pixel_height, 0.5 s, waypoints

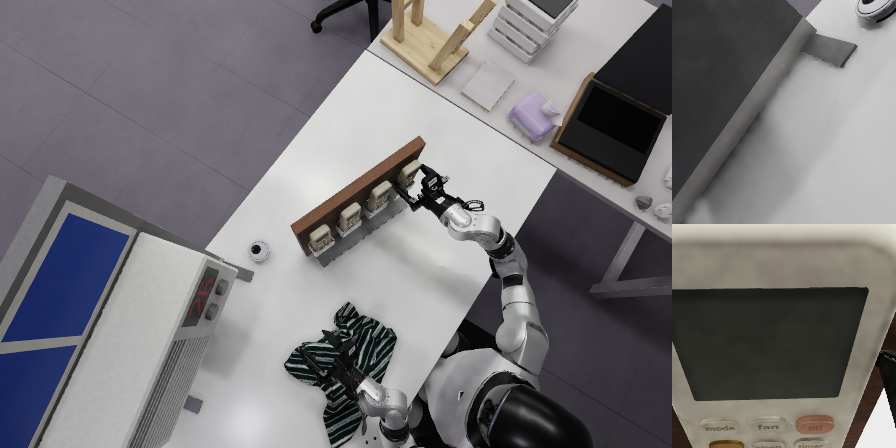R 173 850 316, -56 32 77, 81 0 59, 64. L -44 914 -63, -73 24 64, 59 69 41, 77. Camera 1089, 0 97 23, 100 0 0

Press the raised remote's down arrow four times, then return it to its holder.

R415182240500500500504 L315342176500500500501
